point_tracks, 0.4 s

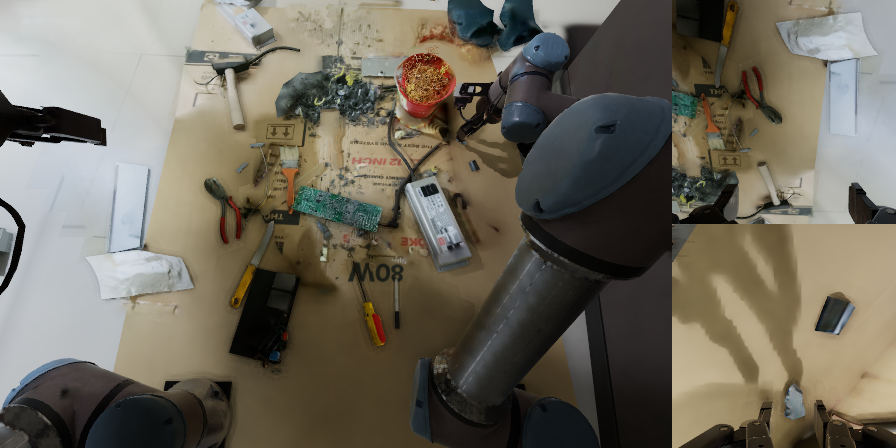R 356 -248 914, -12 23 97, -79 56 -23, 36. L -353 -114 440, -2 -8 100, -100 -1 -2, 88. Camera 779, 0 -39 -92
0: (490.9, 109.1, 0.798)
1: (473.0, 128.5, 0.920)
2: (458.7, 138.8, 0.907)
10: (-30.0, 114.8, 0.320)
11: (26.7, 136.5, 0.439)
12: (109.4, 137.8, 0.441)

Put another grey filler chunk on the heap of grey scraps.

0: (487.5, 115.1, 0.815)
1: (470.2, 133.5, 0.937)
2: (456.2, 143.6, 0.924)
